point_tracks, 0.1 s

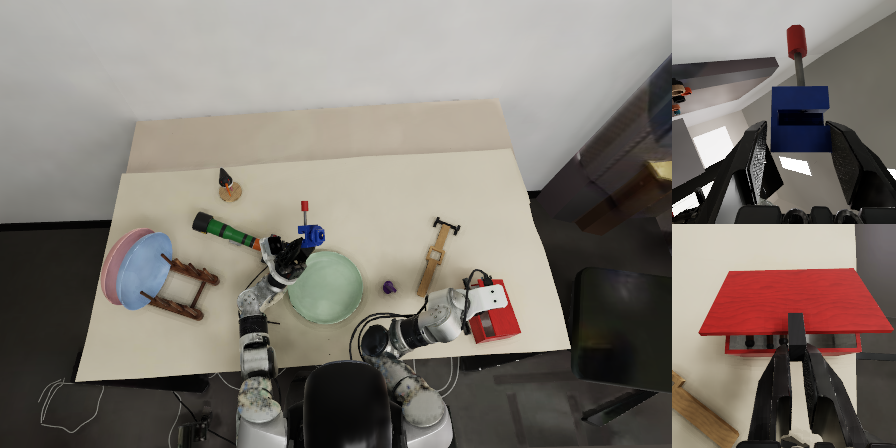R 329 194 930, 64 24 73, 14 90 -42, 8. L -65 36 863, 56 -70 -45, -58 5 -81, 41. Camera 1023, 1 -43 -90
0: (456.8, 303.2, 0.842)
1: (476.9, 302.1, 0.936)
2: (480.5, 314.3, 0.924)
10: (277.7, 276.7, 0.917)
11: (296.2, 242.0, 0.839)
12: (314.5, 239.7, 0.888)

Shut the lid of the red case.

0: (455.4, 303.5, 0.852)
1: (472.6, 303.6, 0.949)
2: (475.8, 314.5, 0.939)
10: (277.7, 276.7, 0.917)
11: (302.6, 241.2, 0.855)
12: (308.6, 240.4, 0.871)
